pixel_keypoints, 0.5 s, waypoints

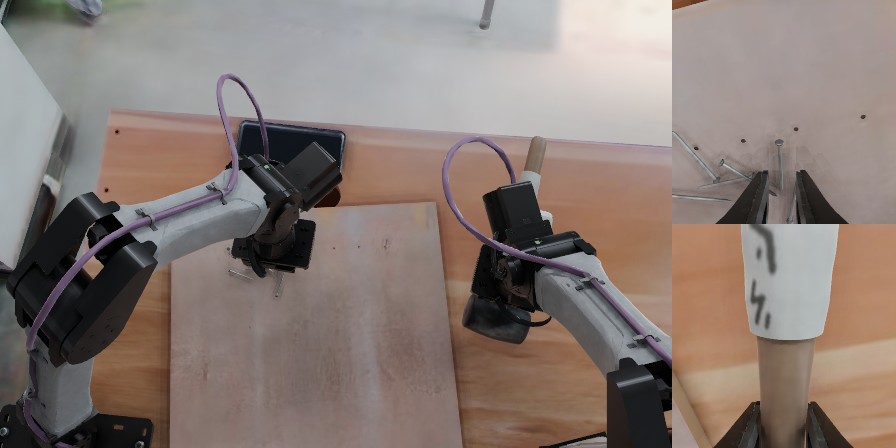R 231 82 1044, 5 16 99, 96 25 -10, 22. L -81 50 1075, 1 36 93, 99 15 -7, 13. Camera 1064, 0 -34 -94

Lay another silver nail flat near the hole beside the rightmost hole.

R687604509670626505684632505 L437502500456544502436540501
